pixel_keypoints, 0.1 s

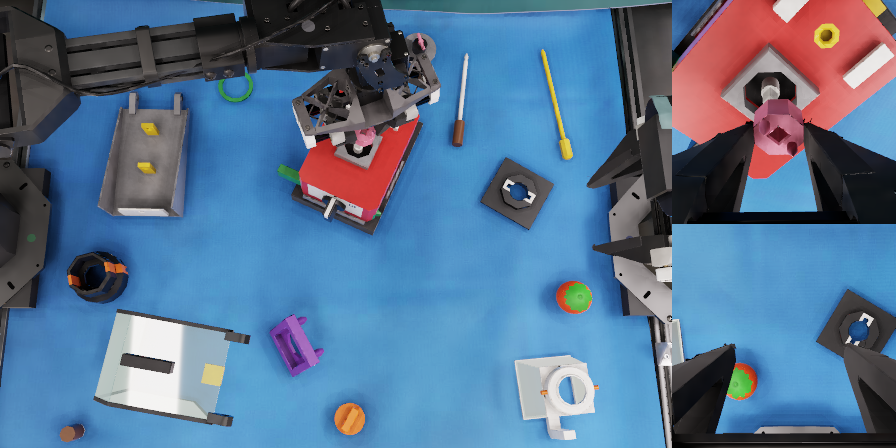R 263 -10 586, -51 19 84, 1 -97 23, 59. L 33 -110 693, 1 24 97, 94 -34 7, 25. Camera 790, 1 -22 -97

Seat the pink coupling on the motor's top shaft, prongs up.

R876441500767547499760426501 L531295512533361508517369511
